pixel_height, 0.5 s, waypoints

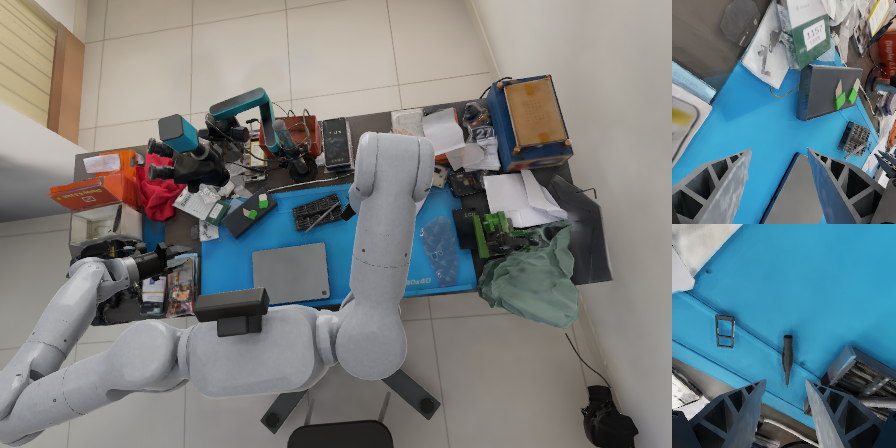R -89 1095 348, -25 94 25, -71 0 -70, 26. L -576 1042 186, 57 74 36, 52 -67 53, 39. Camera 1143, -13 96 25, 99 14 0

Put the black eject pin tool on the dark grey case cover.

R355204012499501499499 L189256101500500500499
